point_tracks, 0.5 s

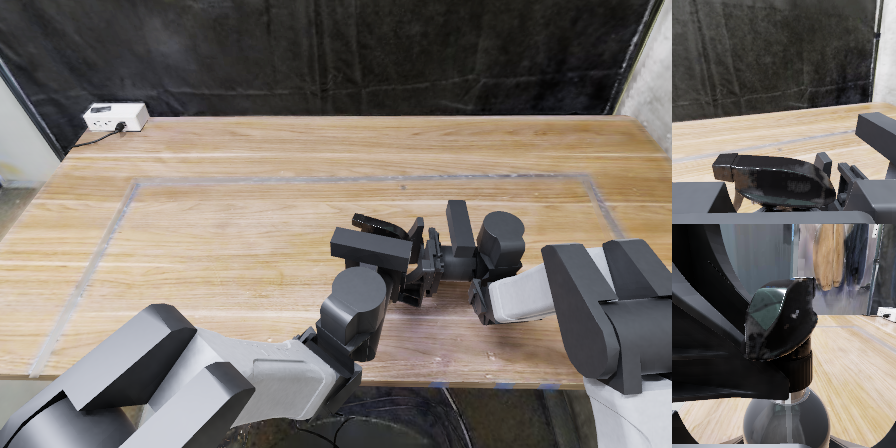R 73 90 704, -100 -3 5, 5 -74 67, 56. L 75 43 644, 29 -70 66, 96 19 -22, 28. Camera 634, -2 -68 -73
0: (451.1, 279.3, 0.698)
1: (379.7, 296.2, 0.678)
2: (378.9, 259.1, 0.729)
10: (365.7, 316.9, 0.565)
11: (399.8, 254.8, 0.639)
12: (369.2, 248.4, 0.649)

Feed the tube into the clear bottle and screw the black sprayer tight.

0: (451.0, 279.6, 0.698)
1: (379.4, 286.0, 0.692)
2: (379.0, 268.6, 0.716)
10: (364.4, 319.2, 0.569)
11: (388.6, 256.0, 0.648)
12: (376.0, 253.5, 0.652)
